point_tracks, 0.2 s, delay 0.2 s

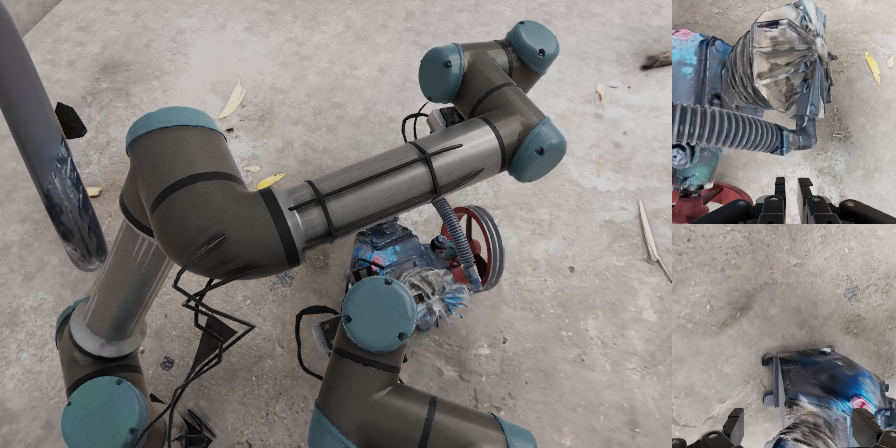R 70 145 818, 9 18 98, -35 -92 20, 87. L 186 -102 978, -28 47 83, -36 -86 36, 13. Camera 1011, 0 -55 -83
0: (379.8, 315.3, 0.701)
1: (392.9, 348.9, 0.807)
2: (368.0, 284.0, 0.829)
10: (466.7, 129.8, 0.878)
11: (431.3, 162.6, 0.984)
12: (438.9, 177.1, 0.972)

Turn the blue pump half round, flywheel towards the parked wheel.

0: (384.6, 313.2, 0.709)
1: (392.4, 335.0, 0.820)
2: (377.4, 294.2, 0.834)
10: (461.2, 135.2, 0.878)
11: (426.5, 167.3, 0.984)
12: (433.9, 181.8, 0.972)
